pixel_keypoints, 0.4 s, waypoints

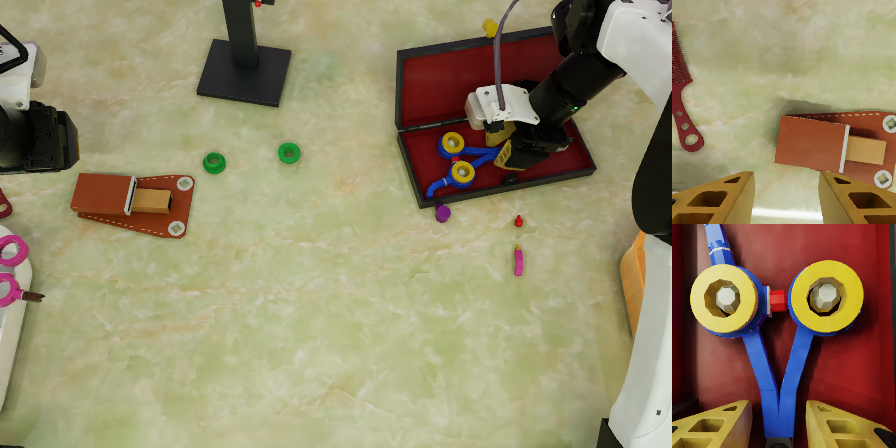R 225 -102 817, -44 47 76, -21 -88 43, 27. L -321 -82 651, -5 0 100, 100 -7 5, 32. Camera 707, 4 -42 -91

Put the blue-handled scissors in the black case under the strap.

R728262413672381430660332433 L153363500233386500189391500
